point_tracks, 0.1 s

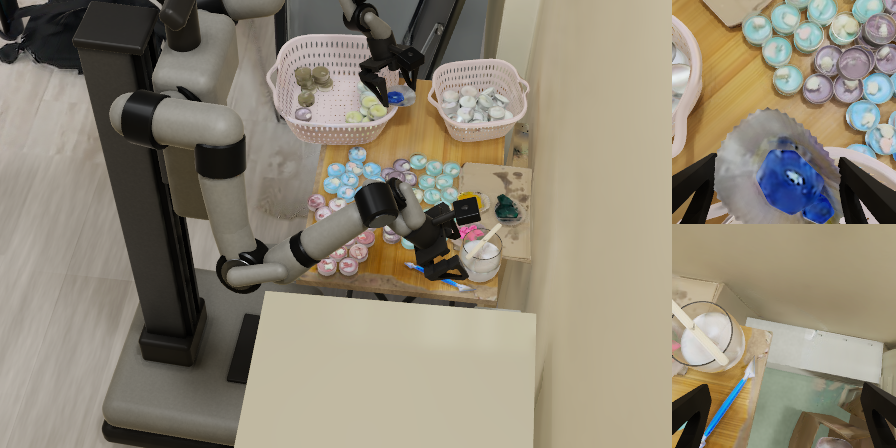R 222 57 1999, 67 42 61, 8 78 -63, 89. L 131 -273 2315, 31 85 42, -78 48 -39, 71. Base. Camera 1782, 0 -62 -78
0: (417.0, 227.4, 1.925)
1: (453.9, 231.8, 2.033)
2: (462.9, 279.5, 1.964)
10: (381.5, 41.8, 2.265)
11: (381.8, 103.9, 2.298)
12: (414.8, 85.0, 2.333)
base: (0.000, 0.000, 0.000)

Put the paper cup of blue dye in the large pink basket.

0: (417.0, 227.4, 1.925)
1: (453.9, 231.6, 2.033)
2: (463.0, 279.6, 1.964)
10: (366.2, 36.9, 2.280)
11: (367.3, 98.4, 2.315)
12: (398.4, 79.4, 2.353)
base: (0.000, 0.000, -0.001)
